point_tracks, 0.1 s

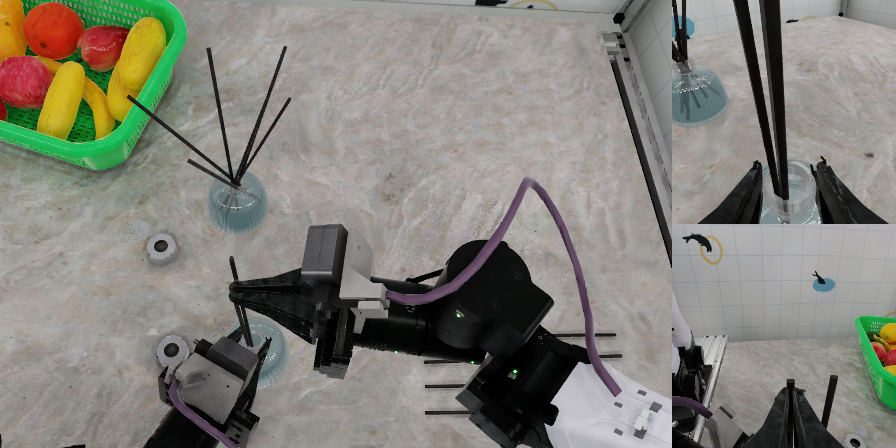R -72 56 485, -99 -15 0, 14 -89 43, 3. L -91 127 640, 44 -66 61, 88 46 -13, 28. Camera 708, 9 -45 -89
0: (394.0, 315.7, 0.485)
1: (243.4, 307.0, 0.480)
2: (249.0, 280.3, 0.490)
10: (182.9, 443.9, 0.566)
11: (269.9, 355.3, 0.636)
12: (230.7, 332.9, 0.643)

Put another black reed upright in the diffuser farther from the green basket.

0: (389.8, 314.6, 0.489)
1: (240.6, 306.1, 0.485)
2: (245.4, 283.0, 0.494)
10: (182.8, 443.8, 0.566)
11: (265.7, 352.9, 0.637)
12: (234.8, 335.3, 0.642)
